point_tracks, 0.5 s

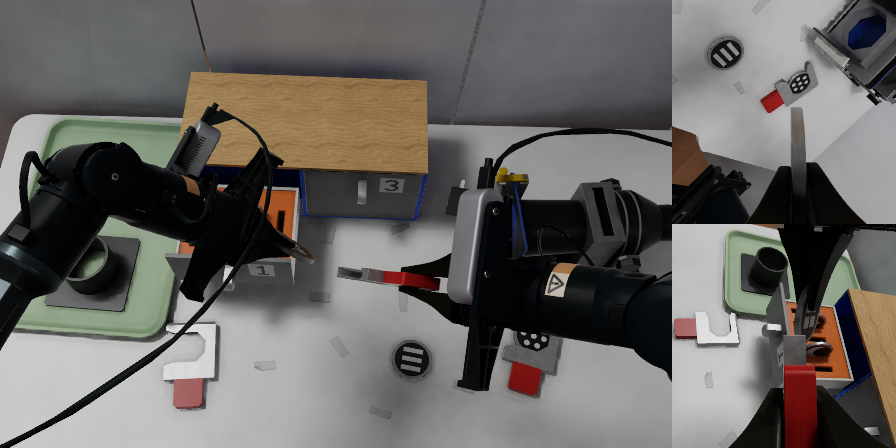R 71 52 611, -76 -5 65, 15 -98 10, 11. L -59 20 714, 63 27 73, 51 -85 -14, 5. Camera 956, 0 -45 -90
0: (541.7, 297.2, 0.533)
1: (412.4, 298.1, 0.609)
2: (417.2, 264.1, 0.612)
10: (190.3, 211.5, 0.626)
11: (285.8, 233.3, 0.712)
12: (274.0, 253.0, 0.715)

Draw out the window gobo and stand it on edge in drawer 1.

0: (541.7, 297.2, 0.533)
1: (413.2, 292.0, 0.610)
2: (416.3, 270.1, 0.612)
10: (240.7, 190.2, 0.703)
11: (282.6, 210.2, 0.816)
12: (267.3, 215.2, 0.819)
